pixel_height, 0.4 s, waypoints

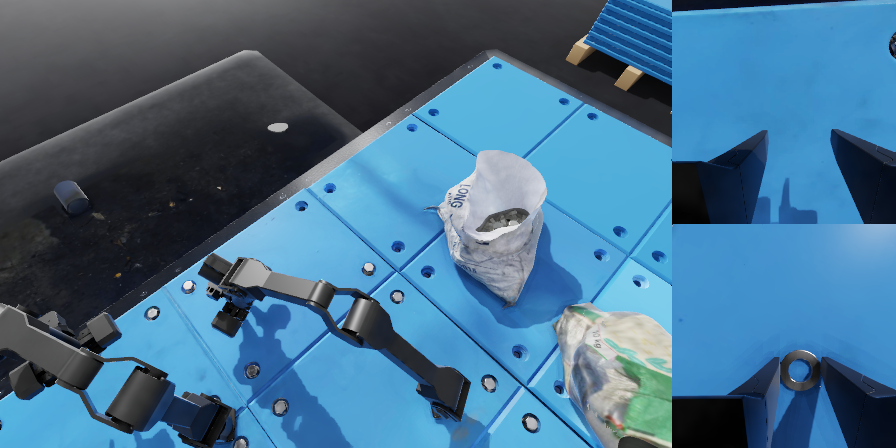R -259 930 352, -29 95 13, 42 0 91, 25. L -542 818 185, -11 99 4, 74 6 67, 44. Camera 944, -2 84 54, 100 2 0

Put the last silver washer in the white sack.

R275279111503520494490 L086362126500500500499
